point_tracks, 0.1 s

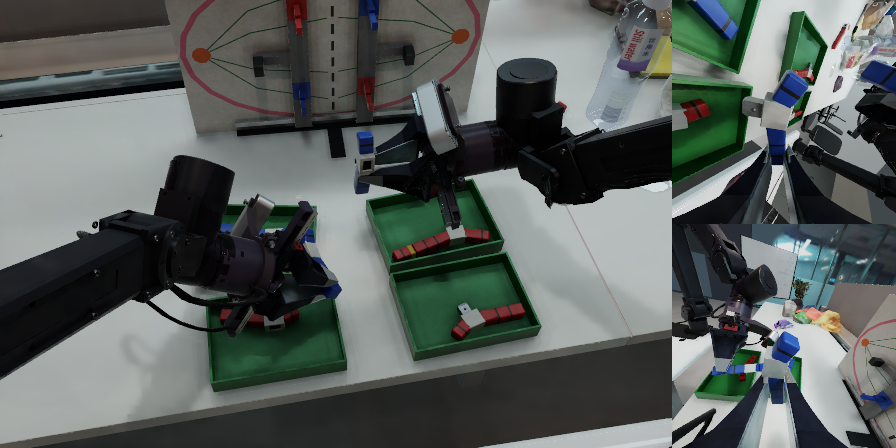R 37 -62 726, -98 18 -2, -17 -89 43, 16. L -12 67 723, 76 22 61, 52 -76 -39, 16. Camera 715, 0 -61 -79
0: (474.8, 149.9, 0.728)
1: (372.2, 182.4, 0.719)
2: (366.2, 155.2, 0.734)
10: (231.7, 265.5, 0.650)
11: (333.4, 272.9, 0.716)
12: (316.8, 296.1, 0.730)

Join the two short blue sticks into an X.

0: (474.9, 150.0, 0.728)
1: (370.9, 176.4, 0.722)
2: (367.5, 161.1, 0.730)
10: (226.7, 261.9, 0.652)
11: (336.1, 265.7, 0.702)
12: (327.4, 271.8, 0.718)
